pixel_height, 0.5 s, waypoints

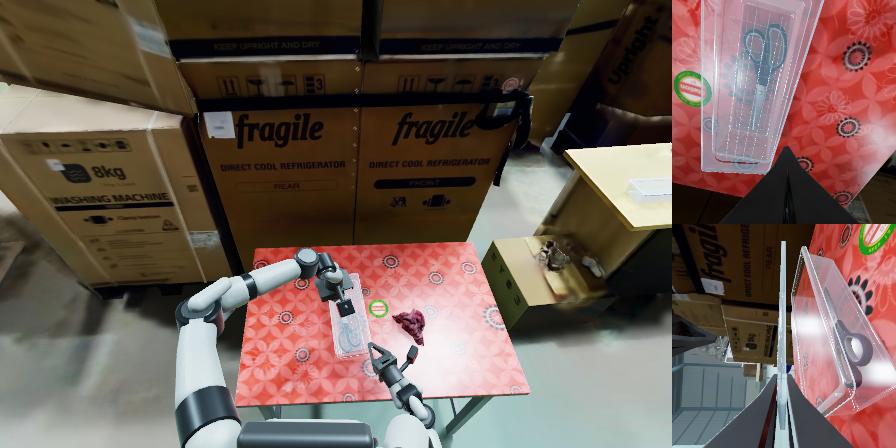R 110 1057 455, -49 9 87, 16 99 -2, 6. L -7 955 561, 0 100 0, -93 0 -37, 0. Camera 1169, 0 74 68, 100 0 0

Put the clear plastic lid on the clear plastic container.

R371347103501499499494 L334299214
